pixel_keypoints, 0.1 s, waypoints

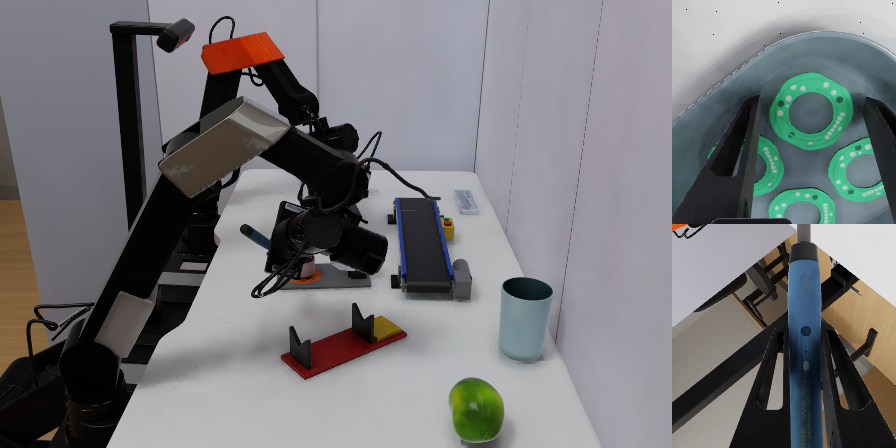R -97 37 1058, -40 17 90, -19 95 -26, 15. L -3 12 1384, 27 94 23, -50 34 -80, 52. Camera 573, 0 -92 -40

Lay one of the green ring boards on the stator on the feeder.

R465518500439526498436545501 L482427501490520503506503500
